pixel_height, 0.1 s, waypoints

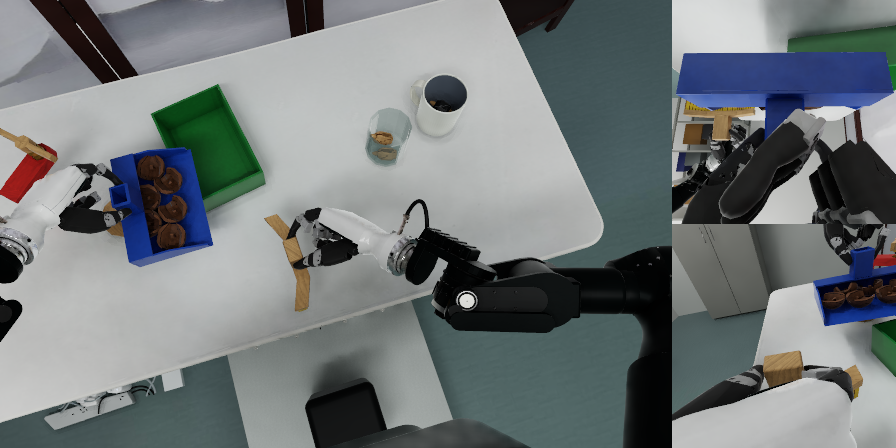R -66 669 144, -88 33 -35, -30 20 93, 37, tips -18 136 187, -13 184 188, -25 143 149, -46 147 143, -68 151 138. L -319 643 221, 74 63 23, -29 0 96, 34, tips 44 115 189, 44 187 194, 49 130 148, 69 135 140, 89 138 129. Camera 810, 0 96 27, 100 0 0

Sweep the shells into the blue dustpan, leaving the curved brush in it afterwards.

R293252142500499500476t500500500 L122160161500496502479t500500500i500499500
